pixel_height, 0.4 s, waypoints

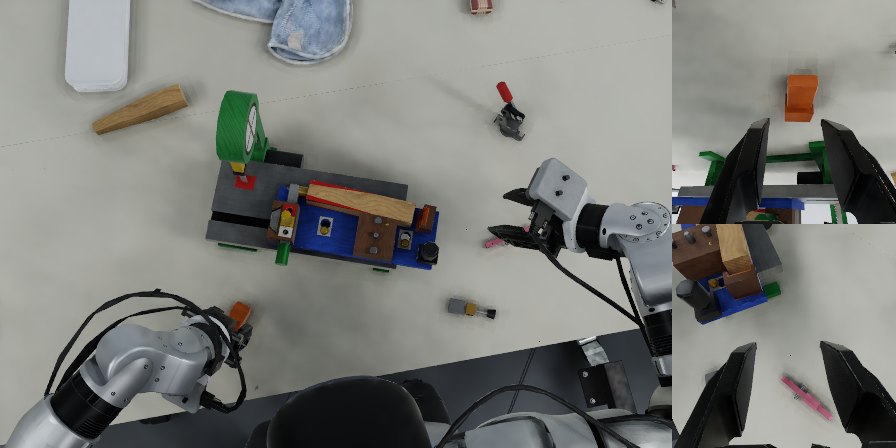R 207 813 228, -71 63 31, 48 11 87, 43. L -132 889 105, 21 91 35, -88 2 47, 35. Camera 926, 0 97 26, 100 0 0

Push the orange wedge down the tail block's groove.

R505213113500500500501 L238314017504498500499
